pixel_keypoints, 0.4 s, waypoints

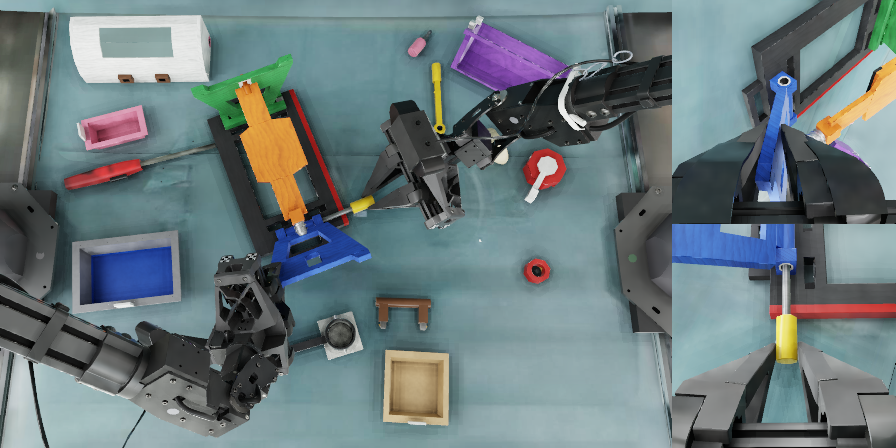R 51 -35 786, -72 45 53, -37 -89 26, 13. L -78 63 723, 12 -55 83, -23 -83 -51, 8. Camera 783, 0 -26 -97

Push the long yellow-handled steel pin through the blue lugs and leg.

R603401499532480499526459495 L406677506433564506437583501
